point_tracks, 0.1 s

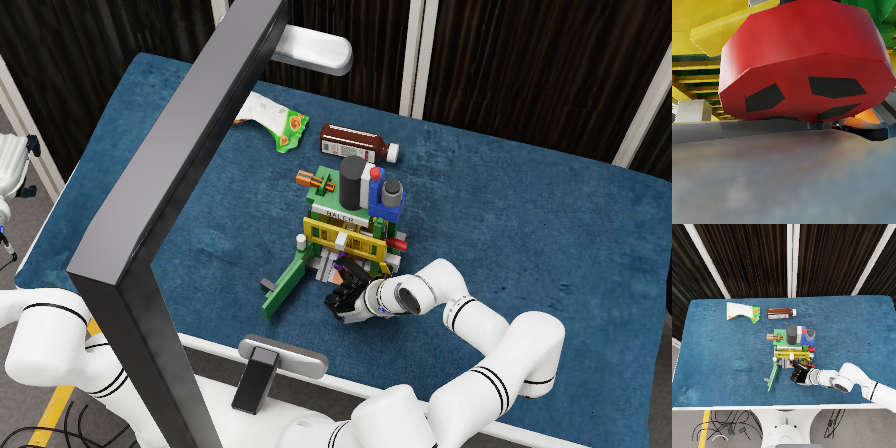R 5 74 1605, -43 -77 47, -1 52 85, 15, tips -13 83 137, -25 115 136, -27 81 80, -45 84 77, -63 89 72. L -507 -89 1471, 23 9 97, 8 -99 7, 49, tips 12 70 142, 25 134 141, 30 85 81, 49 88 78, 67 93 74. Camera 1502, 0 -50 -87
0: (368.0, 318.1, 1.549)
1: (338.9, 259.6, 1.590)
2: (338.7, 268.8, 1.620)
3: (-0.013, 0.083, 0.137)
4: (-0.025, 0.115, 0.136)
5: (-0.027, 0.081, 0.080)
6: (-0.045, 0.084, 0.077)
7: (-0.063, 0.089, 0.072)
10: (-10.1, 159.5, 1.355)
11: (36.2, 151.0, 1.474)
12: (31.7, 191.4, 1.469)
13: (0.012, 0.070, 0.142)
14: (0.025, 0.134, 0.141)
15: (0.030, 0.085, 0.081)
16: (0.049, 0.088, 0.078)
17: (0.067, 0.093, 0.074)

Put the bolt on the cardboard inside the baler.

0: (367.9, 318.2, 1.549)
1: (339.0, 257.1, 1.583)
2: (338.6, 271.1, 1.628)
3: (-0.014, 0.080, 0.138)
4: (-0.026, 0.121, 0.138)
10: (-10.1, 159.4, 1.355)
11: (36.4, 149.5, 1.474)
12: (31.6, 192.7, 1.468)
13: (0.012, 0.071, 0.142)
